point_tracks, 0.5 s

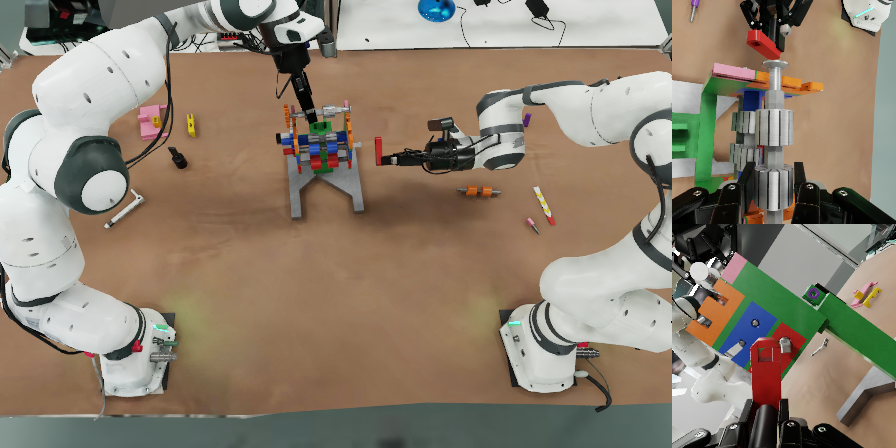R 126 -163 1100, -99 9 -5, -7 -23 97, 23. L -57 -252 982, 29 74 61, 14 60 -79, 31. Camera 1172, 0 -39 -92
0: (430.6, 157.0, 1.106)
1: (386.3, 161.5, 1.079)
2: (383.3, 160.1, 1.121)
10: (293.1, 64.1, 0.909)
11: (312.3, 118.9, 0.962)
12: (310.1, 110.1, 1.002)

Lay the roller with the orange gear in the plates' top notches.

0: (426.3, 157.8, 1.123)
1: (381.8, 162.1, 1.108)
2: (380.5, 161.1, 1.128)
10: (293.2, 62.7, 0.897)
11: (313.0, 115.9, 0.959)
12: (312.5, 112.5, 0.975)
